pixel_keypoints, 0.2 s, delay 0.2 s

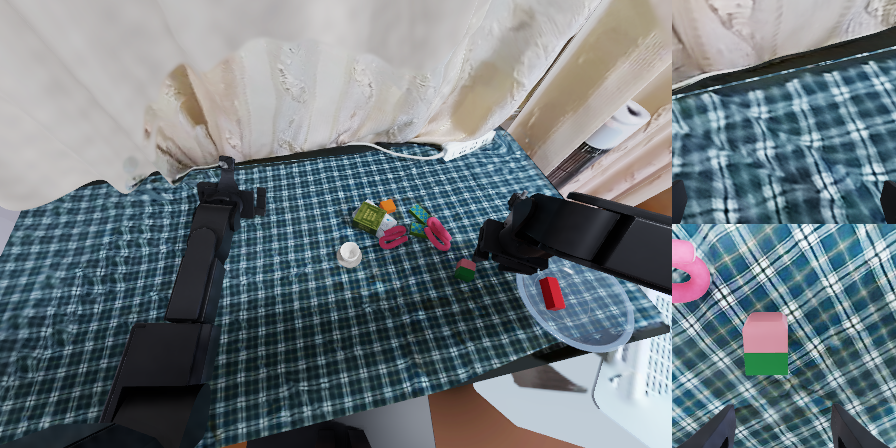R 309 75 509, 1 49 87, 92 33 -19, 48. L -242 -86 636, -7 -46 88, 99 8 12, 99. Base. Camera 573, 1 -50 -87

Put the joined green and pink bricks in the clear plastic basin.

R683523532628551526665571523 B500500500
